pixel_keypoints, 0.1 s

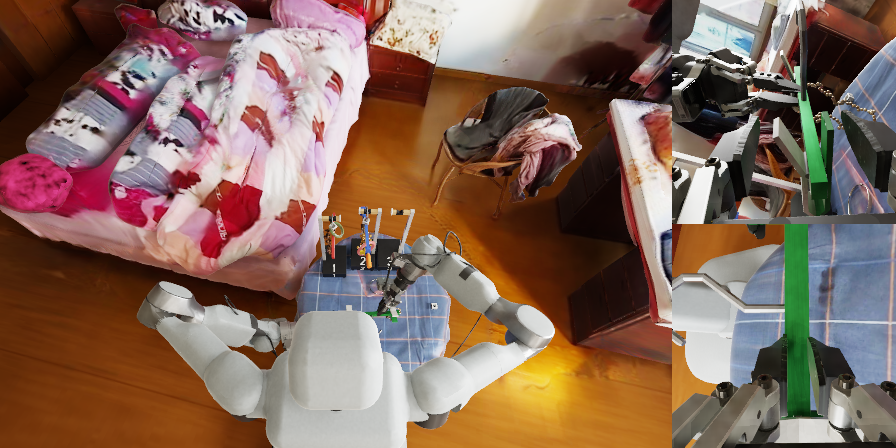R 153 315 1253, -44 78 45, -5 -52 85, 16. L 54 335 1226, 97 -16 19, 4 85 53, 53. Camera 1442, -1 -53 -84

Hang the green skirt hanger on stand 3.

R560597500543635506542628495 L483653501516651498516634505
